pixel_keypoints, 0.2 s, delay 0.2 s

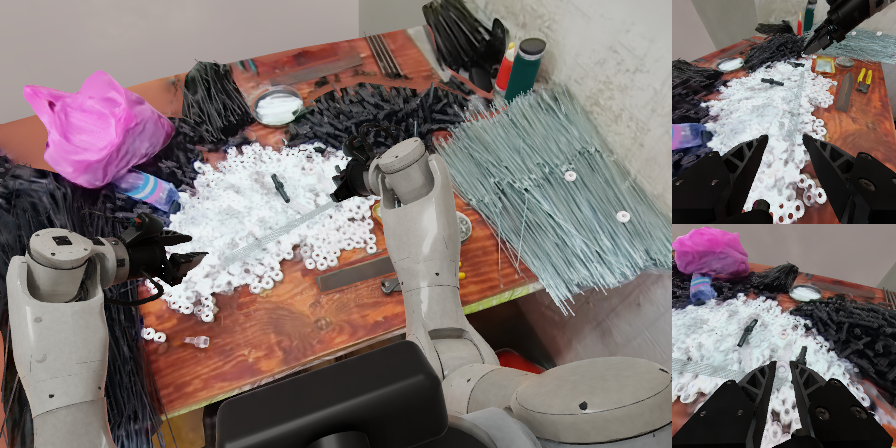R 10 -92 1004, -47 -8 88, 72 -60 34, 19. L -264 45 898, 56 -8 83, 71 57 -42, 45. Camera 882, -4 -56 -83

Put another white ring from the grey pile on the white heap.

R507447553472456545481445542 L300550500369553499347520501
